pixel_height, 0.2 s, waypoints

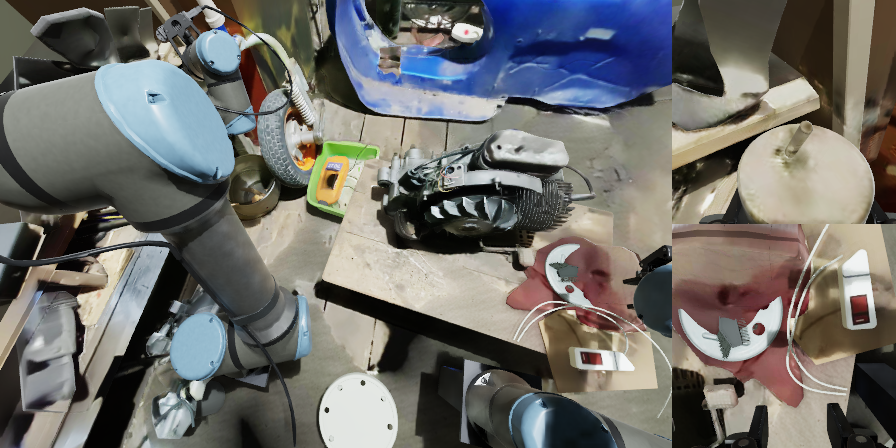R 496 596 79, -1 100 2, -19 1 -98, 42. L -462 502 690, -64 48 59, 68 0 73, 70. Camera 850, -10 92 38, 99 11 0

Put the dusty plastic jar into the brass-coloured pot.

R636294254500500500499 L189067350500500500460
